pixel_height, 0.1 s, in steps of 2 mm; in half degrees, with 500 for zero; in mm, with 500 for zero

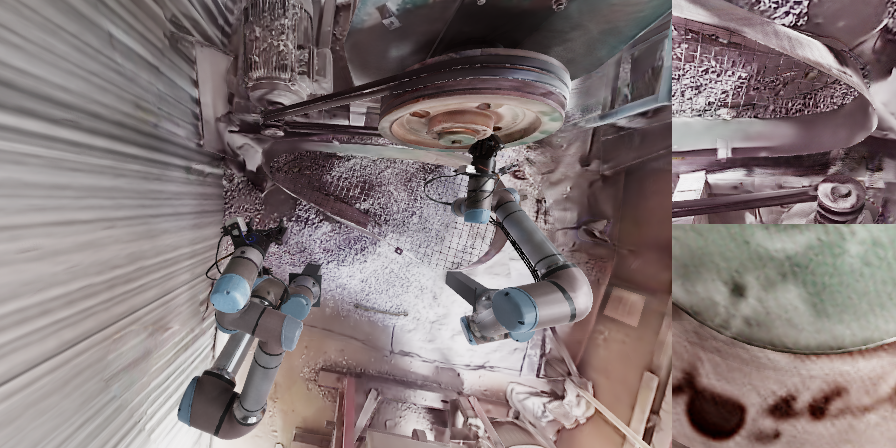R 463 904 245, 10 5 99, 35 -94 1, 0. L -255 798 -61, 1 87 49, -100 -2 6, 88. Camera 1723, -5 99 -9, 100 5 0

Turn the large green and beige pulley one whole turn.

R485128405501500509501
